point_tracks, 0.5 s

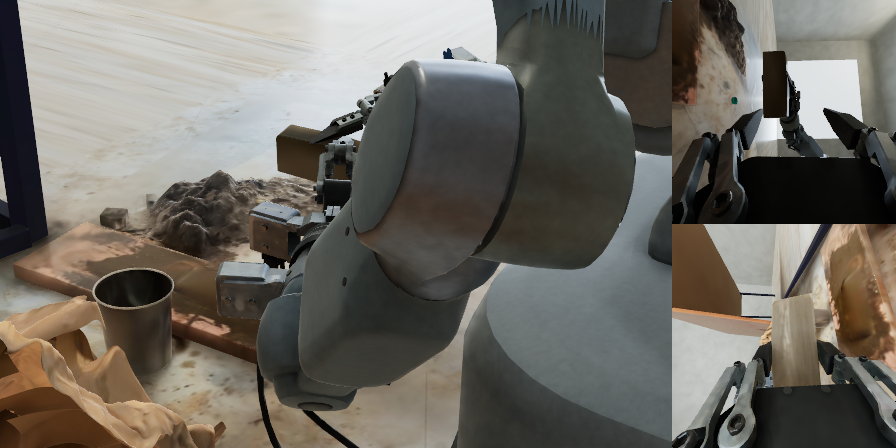R -15 -70 1231, -89 36 -28, 13 79 60, 54. L 10 -46 1117, 8 -47 88, 0 -88 -47, 82. Camera 697, 0 -89 -46
0: (417.3, 123.5, 1.265)
1: (317.8, 132.3, 1.209)
2: (327.2, 187.9, 1.254)
10: (335.5, 235.1, 1.012)
11: (345.8, 130.6, 1.094)
12: (345.5, 223.1, 1.141)

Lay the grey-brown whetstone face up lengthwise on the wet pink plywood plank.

0: (395.3, 121.4, 1.255)
1: (297.7, 159.8, 1.218)
2: (309.7, 189.9, 1.255)
10: (322.9, 271.0, 0.957)
11: (334.4, 159.2, 1.040)
12: (334.4, 255.5, 1.086)
